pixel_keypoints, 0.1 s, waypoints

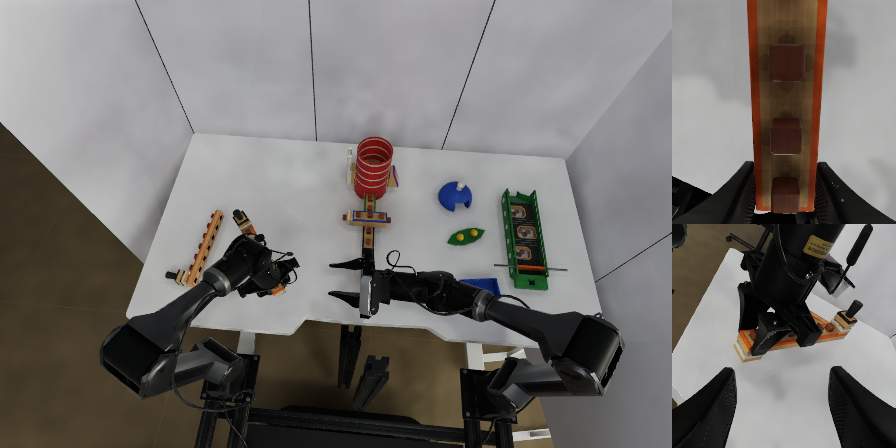R -1 118 850, -92 -4 39, 4 -100 -3, 51. L -144 147 958, 9 41 91, 87 -48 13, 31. Camera 993, 1 -49 -87

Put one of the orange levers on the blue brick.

R557559510506568531499539485 L438567453465580452457580466
